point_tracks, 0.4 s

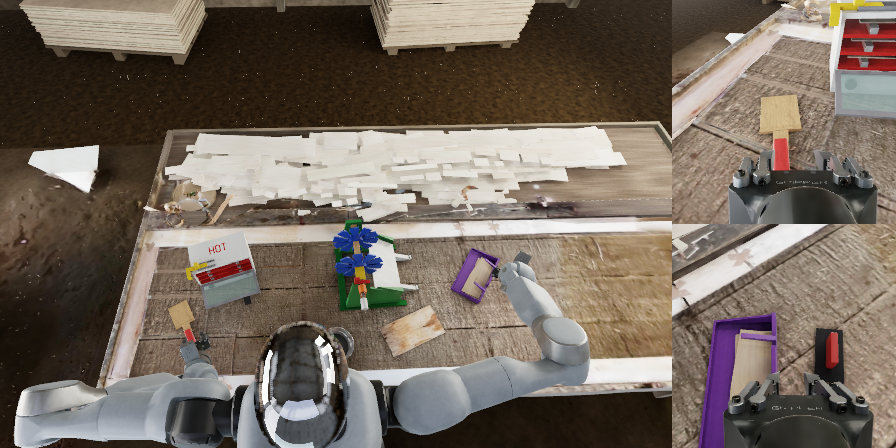R 625 204 1454, 25 14 96, 82 50 -29, 29. L -503 393 1348, -39 -18 90, 88 -36 31, 49. Camera 1412, 2 -55 -84
0: (506.1, 277.4, 1.339)
1: (494.4, 274.3, 1.461)
2: (506.5, 281.2, 1.447)
10: (195.6, 351.7, 1.240)
11: (203.1, 331.0, 1.359)
12: (183.6, 339.9, 1.337)

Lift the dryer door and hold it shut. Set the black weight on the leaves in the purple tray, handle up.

0: (520.9, 281.4, 1.334)
1: (509.1, 277.3, 1.456)
2: (523.0, 286.2, 1.437)
10: (204.0, 346.8, 1.258)
11: (209.9, 323.2, 1.373)
12: (188.8, 330.7, 1.347)
